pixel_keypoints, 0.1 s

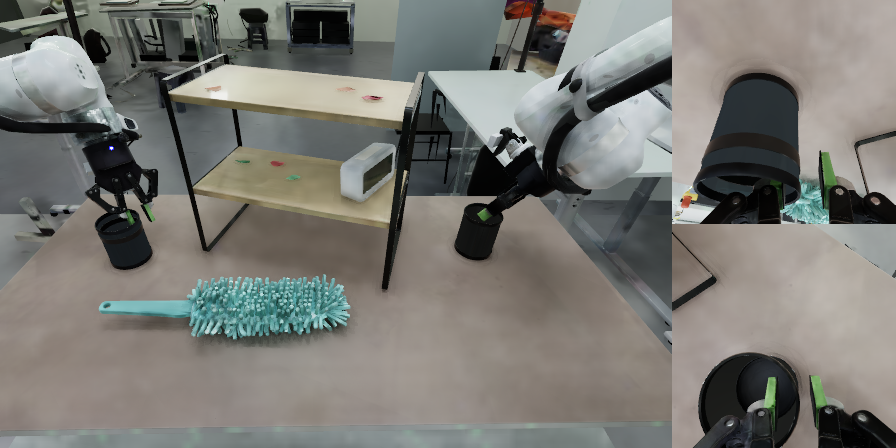R 333 -27 802, -36 47 81, 73 -40 56, 30. L -401 -10 759, 28 91 30, 71 -41 58, 30. Camera 674, 2 -80 -60

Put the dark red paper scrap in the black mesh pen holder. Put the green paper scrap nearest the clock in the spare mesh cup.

R696434497646488495659474499 L280407499320483501292499496
